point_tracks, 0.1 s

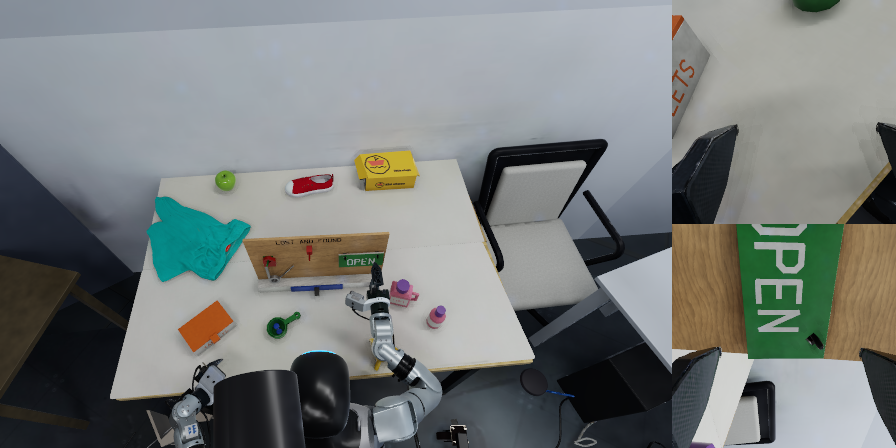R 112 145 1106, -6 -78 62, -1 -62 -79, 80. L -304 424 1087, 46 -30 84, 79 57 -23, 80. Camera 1177, -1 -55 -84
0: (379.8, 311.6, 1.032)
1: (373.1, 282.0, 1.145)
2: (375.5, 264.4, 1.067)
10: (198.3, 400.0, 0.987)
11: (242.9, 383.0, 1.076)
12: (217.7, 360.0, 1.099)

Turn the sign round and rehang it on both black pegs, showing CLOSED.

0: (379.9, 311.2, 1.033)
1: (373.3, 282.0, 1.147)
2: (375.7, 264.1, 1.069)
